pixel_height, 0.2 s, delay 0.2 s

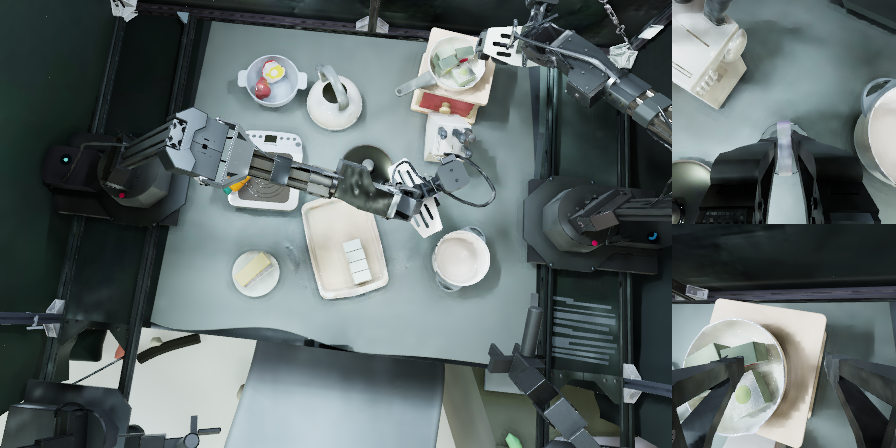R 325 881 535, -18 83 53, 97 23 -3, 62. L 202 970 255, 51 82 26, 43 2 -90, 8. Camera 1056, 1 98 20, 100 -1 0

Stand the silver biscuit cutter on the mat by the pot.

R494050175500500500500 L429196082499500498492
